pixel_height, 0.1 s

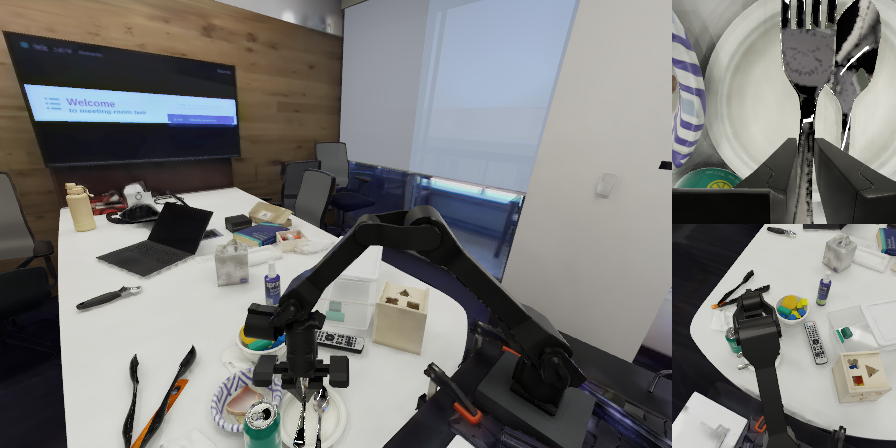R -48 543 434, 4 100 -1, 100 -4 -1, 6. Camera 612, 1 34 94, 100 -4 0

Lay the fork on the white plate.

R302398065500497501494
